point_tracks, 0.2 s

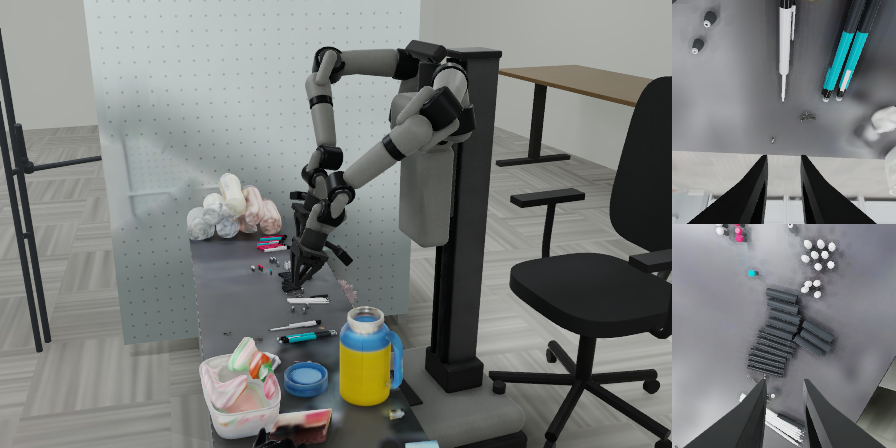R -91 40 1938, -31 89 33, 83 9 55, 23. L -93 135 1671, -37 91 19, 33 32 -89, 20. Camera 826, 0 -94 -34
0: (316.2, 199.3, 1.898)
1: (296.4, 237.7, 1.927)
2: (309.6, 238.9, 1.950)
10: (315.6, 234.9, 1.648)
11: (299.6, 283.7, 1.653)
12: (294.8, 277.1, 1.689)

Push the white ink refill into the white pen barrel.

0: (316.1, 199.3, 1.898)
1: (296.2, 237.7, 1.926)
2: (309.8, 238.9, 1.950)
10: (315.9, 234.5, 1.649)
11: (301.0, 283.7, 1.653)
12: (295.9, 277.0, 1.690)
